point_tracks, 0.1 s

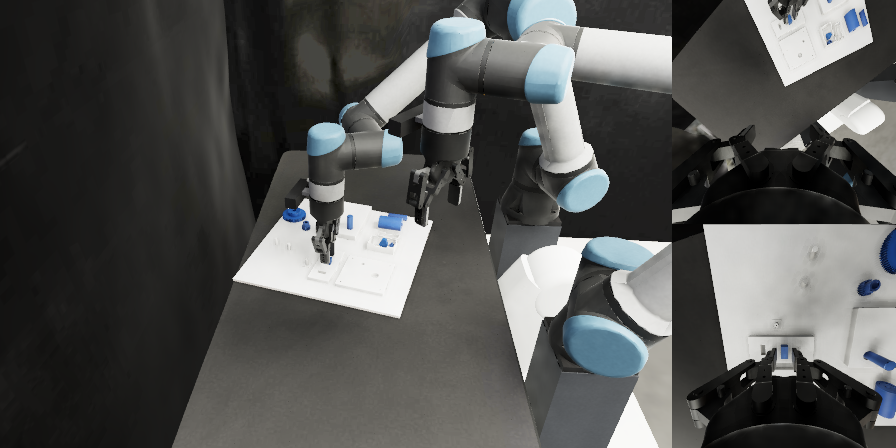R -20 65 1231, 0 84 55, 32 -52 79, 25. L 171 -22 902, 2 84 55, 70 -40 59, 85. Camera 771, 0 -84 -55
0: (326.7, 207.6, 1.165)
1: (324.1, 258.0, 1.213)
2: (330.7, 246.9, 1.248)
10: (444.8, 144.9, 0.836)
11: (456.1, 198.9, 0.933)
12: (419.0, 223.1, 0.871)

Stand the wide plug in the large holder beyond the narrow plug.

0: (326.6, 207.6, 1.165)
1: (325.9, 254.8, 1.223)
2: (328.9, 249.9, 1.239)
10: (444.8, 145.0, 0.836)
11: (456.2, 198.9, 0.933)
12: (419.0, 223.1, 0.871)
